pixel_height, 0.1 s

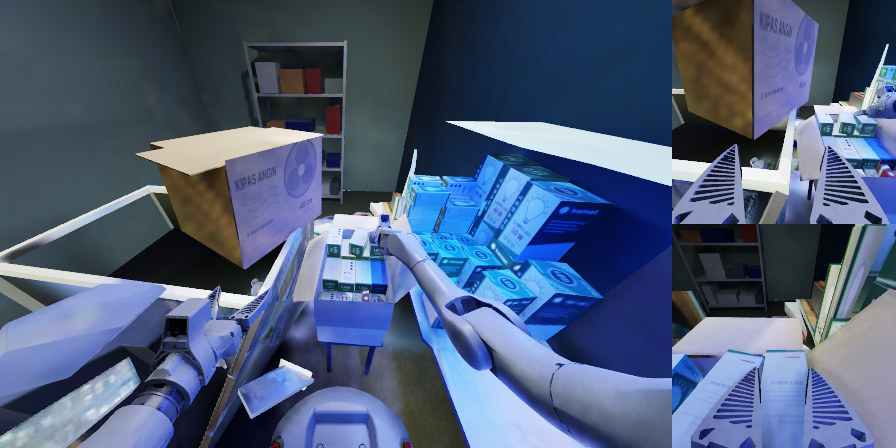R 209 605 753, 9 57 81, 99 0 -12, 70. L -233 430 300, 0 35 94, 100 2 -1, 119. Base. Camera 716, 0 58 81, 100 0 0

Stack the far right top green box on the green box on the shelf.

R376235110500500500502 L244292286 B500500500
